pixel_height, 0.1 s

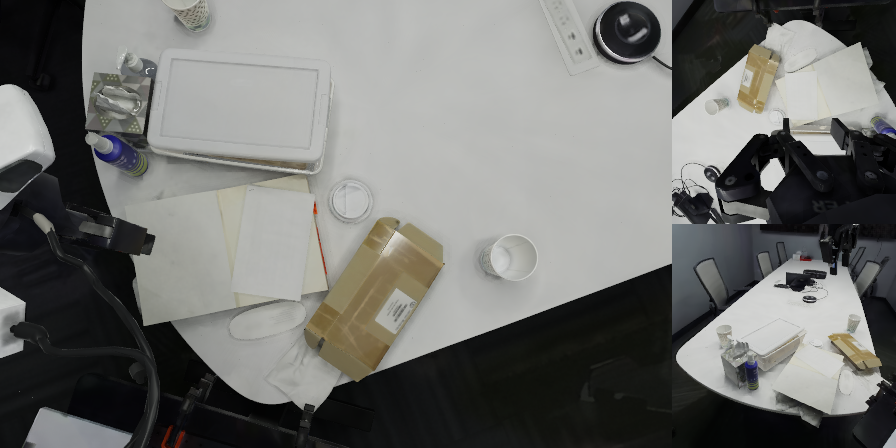R -226 510 44, 28 95 -11, -93 30 21, 55. Camera 1011, 0 99 12, 100 0 0

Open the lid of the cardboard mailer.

R159234460492487500461
